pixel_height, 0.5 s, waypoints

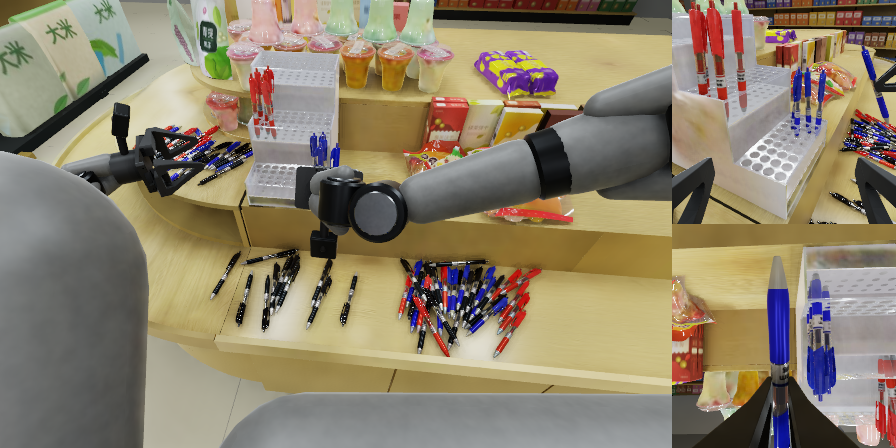R -2 377 465, 10 55 83, -99 -1 12, 9. L -269 360 536, 93 0 38, 38 0 -93, 90. Base. Camera 663, 0 72 70, 100 0 0

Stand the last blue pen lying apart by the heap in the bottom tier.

R307146329539500494491 L194154303500500500501 B500500500
